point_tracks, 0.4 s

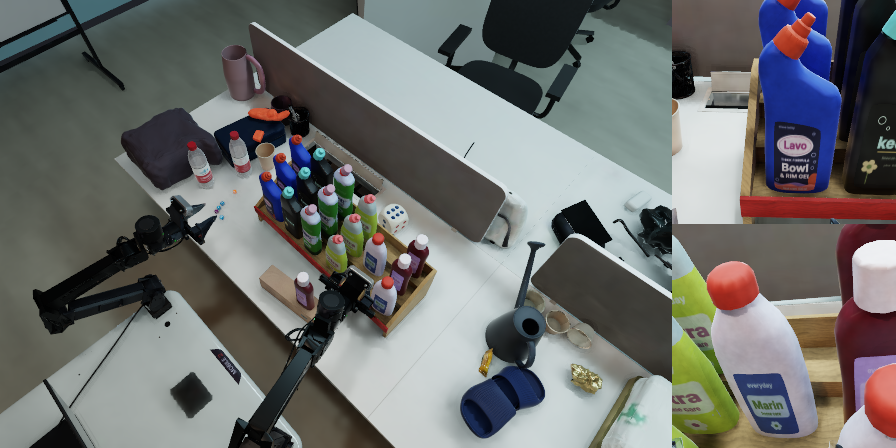R 65 146 1162, 50 -52 69, 80 59 -13, 57. L -385 -34 1288, 69 -51 52, 71 60 -37, 57. Camera 1364, 1 -53 -85
0: (338.1, 307.6, 1.079)
1: (348.6, 269.7, 1.167)
2: (371.7, 287.0, 1.157)
10: (171.5, 233.5, 1.226)
11: (215.0, 220.2, 1.274)
12: (199.3, 205.1, 1.302)

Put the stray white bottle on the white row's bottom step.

0: (350.5, 319.3, 1.062)
1: (357.7, 280.2, 1.153)
2: (383.2, 295.0, 1.138)
10: (171.5, 233.6, 1.226)
11: (215.1, 220.4, 1.274)
12: (199.3, 205.1, 1.302)
